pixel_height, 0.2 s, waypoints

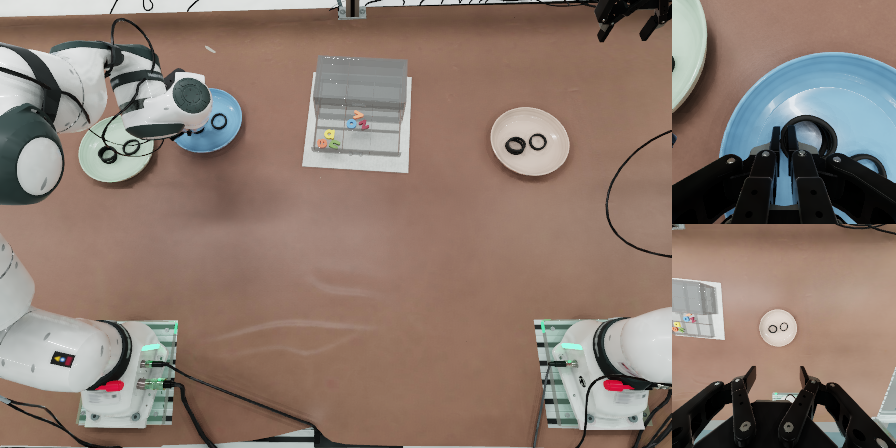R 492 646 569, 1 99 -12, 100 -1 0, 72. L -429 1008 626, -37 86 36, 69 0 72, 9. Camera 1046, -3 95 32, 100 3 0

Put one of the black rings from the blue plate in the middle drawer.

R598063334500500500456 L187126038500500500491
